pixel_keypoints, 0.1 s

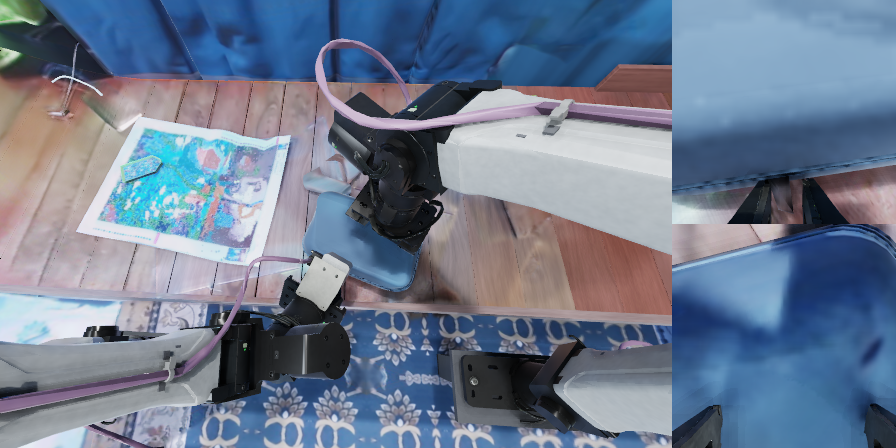R 81 9 458, 2 35 94, 83 52 -21, 62. L -4 94 488, 43 -42 80, 86 46 -22, 13. Camera 529, -2 -37 -93

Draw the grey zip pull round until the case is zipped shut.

R559467552528496537567530537 L469655507507585513493574508
